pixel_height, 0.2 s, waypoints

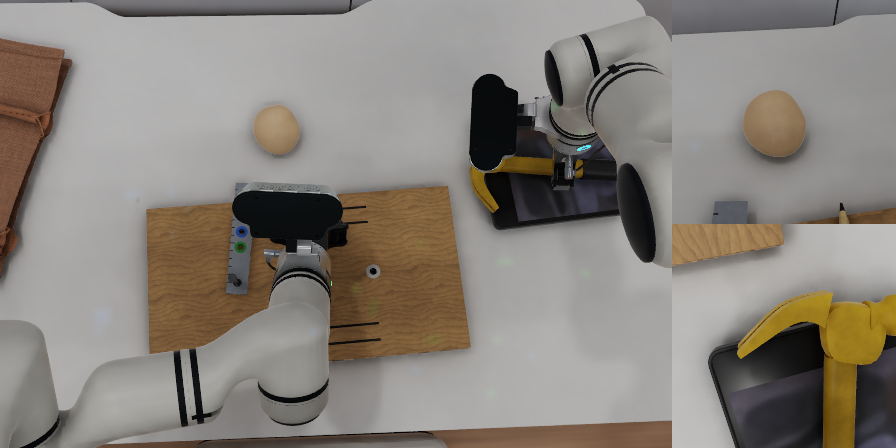R 316 793 300, 28 95 12, 5 -14 99, 43. L -1 801 227, 3 79 61, 100 -1 -4, 19. Camera 853, 4 97 26, 100 -4 0

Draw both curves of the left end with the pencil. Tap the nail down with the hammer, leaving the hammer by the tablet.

R559164045500500500501 L311209044501501500501
